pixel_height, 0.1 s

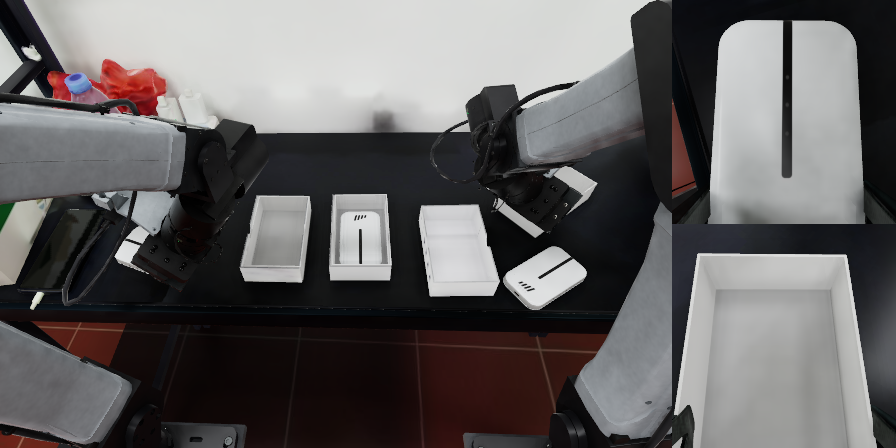R 294 487 459, 59 70 39, 57 -2 -82, 82. L -243 461 341, -52 82 22, 35 -3 94, 63. Camera 519, -3 76 65, 100 4 0

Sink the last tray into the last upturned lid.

R537197032500500500490 L181245078500526502494
